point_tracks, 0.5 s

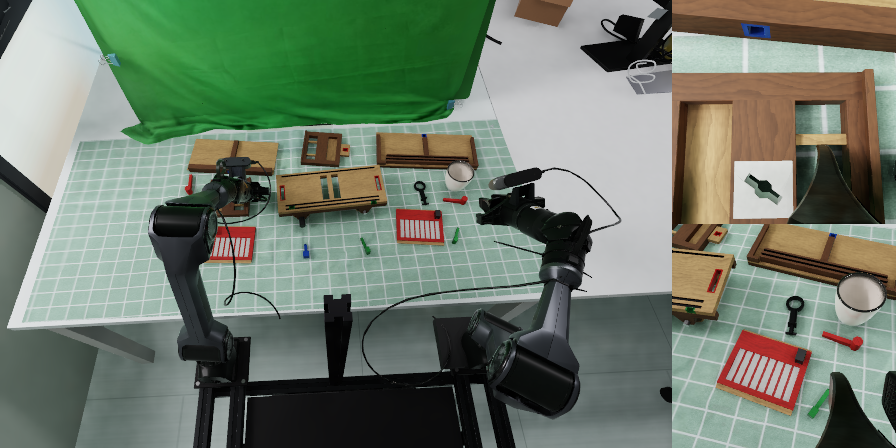R 339 -49 846, -22 -30 93, 96 -26 15, 23. L -255 -90 1111, -2 -3 100, 100 -3 2, 38. Camera 951, 1 -48 -88
0: (527.4, 216.8, 0.734)
1: (481.3, 204.0, 0.842)
2: (498.8, 199.2, 0.849)
10: (238.0, 190.4, 0.991)
11: (258.0, 192.6, 1.112)
12: (237.8, 193.2, 1.111)

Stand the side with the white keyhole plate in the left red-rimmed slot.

0: (527.3, 216.8, 0.734)
1: (481.2, 204.1, 0.842)
2: (498.8, 199.2, 0.849)
10: (238.2, 190.8, 0.992)
11: (251.5, 193.1, 1.112)
12: (244.5, 193.4, 1.111)
